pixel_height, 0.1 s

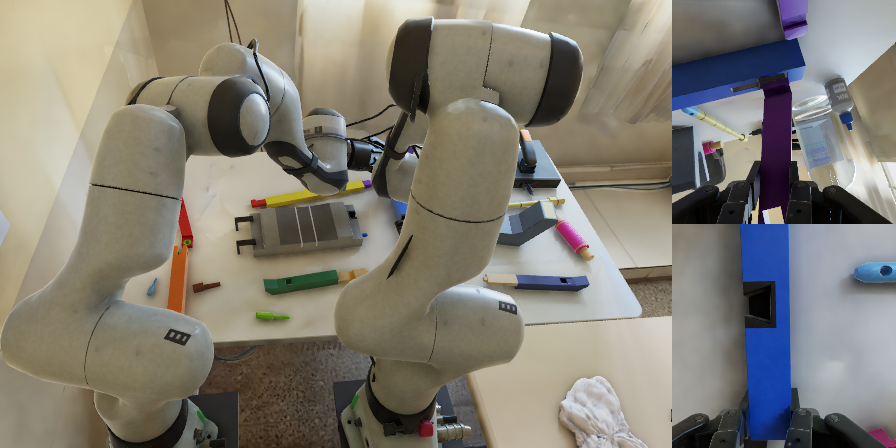R 265 908 764, 0 100 0, 98 0 20, 31. L 221 806 959, 88 36 31, -23 -25 94, 26. Camera 922, 5 74 67, 100 -7 0

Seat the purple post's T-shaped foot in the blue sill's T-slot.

R416245014500500500469 L399162114500500500474
